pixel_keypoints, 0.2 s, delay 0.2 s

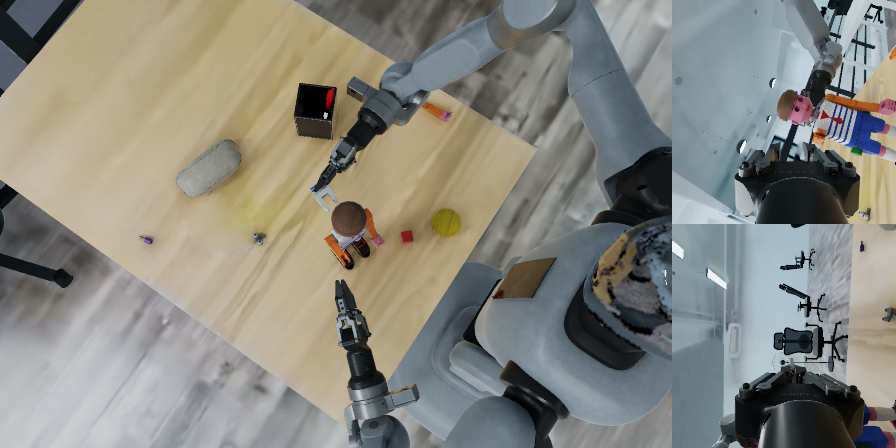R -39 -73 1176, -62 77 -17, 1 22 97, 5. L 11 118 1102, -25 -96 12, 32 4 95, 32. Camera 1356, -1 -22 -97

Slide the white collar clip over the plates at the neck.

R524393497488457499488461494 L543659526530570530516574532
